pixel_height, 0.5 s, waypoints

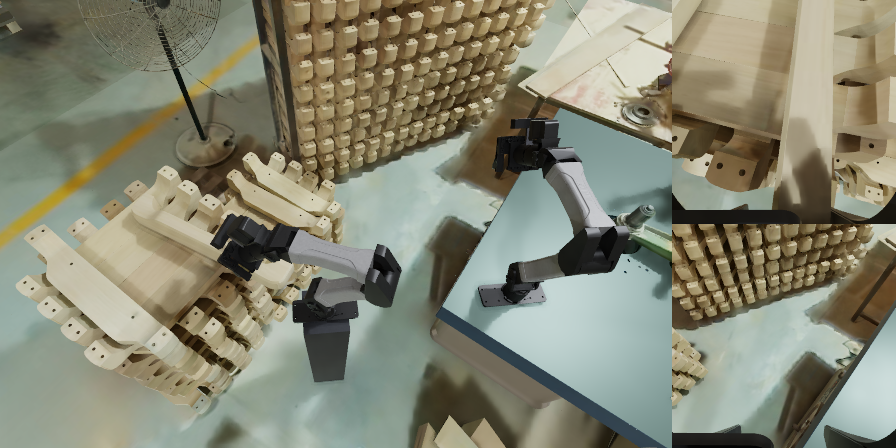R 536 876 775, -4 67 74, 100 -1 7, 74. L -251 951 468, -66 72 21, 32 3 95, 62. Camera 1109, 1 84 54, 100 -1 0

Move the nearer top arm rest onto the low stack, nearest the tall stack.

R506166233500500500500 L223255169503504499501
